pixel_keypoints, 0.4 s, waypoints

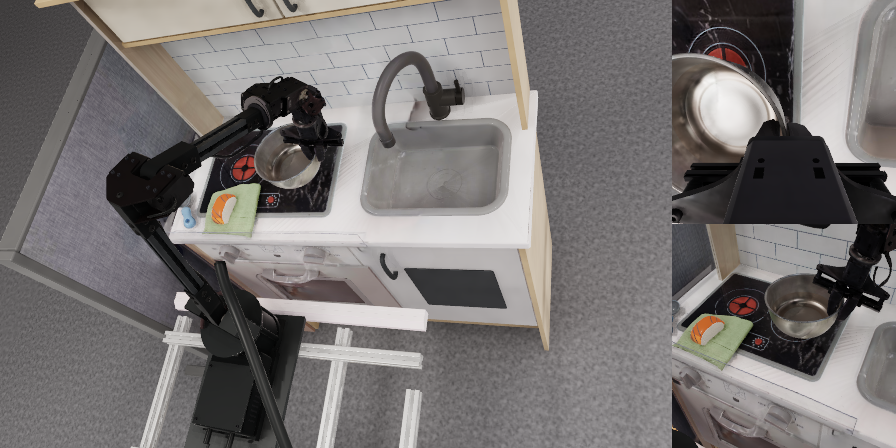R -33 -120 995, 18 43 88, 97 9 -24, 5. Camera 914, -36 -44 -83

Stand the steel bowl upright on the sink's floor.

R563376401563441411576444411
